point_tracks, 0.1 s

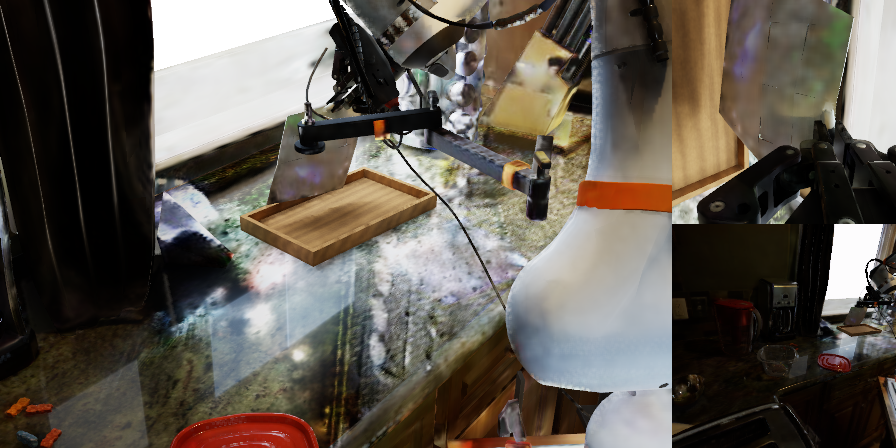R 2 -193 1332, -54 42 73, -53 -85 9, 9. Camera 615, 0 -89 -45
0: (380.9, 61.1, 1.245)
1: (341.8, 110.6, 1.331)
2: (332.4, 95.6, 1.333)

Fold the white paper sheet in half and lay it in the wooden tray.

0: (381.1, 60.7, 1.244)
1: (340.7, 107.9, 1.331)
2: (334.1, 97.4, 1.333)
